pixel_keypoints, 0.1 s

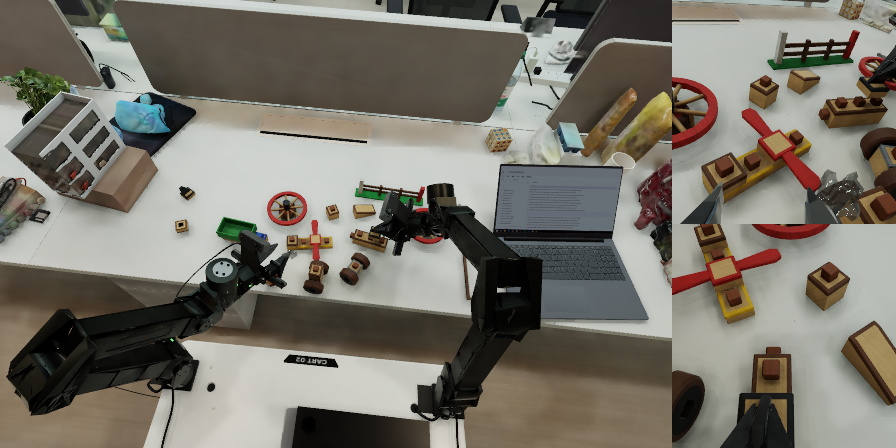R 113 14 932, -78 9 63, 32 -80 51, 6. L -136 67 867, 60 -48 64, 80 41 -44, 41. Camera 888, 2 -52 -85

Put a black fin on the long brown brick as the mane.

R581501503539511507541502502 L408583500455550498435532502
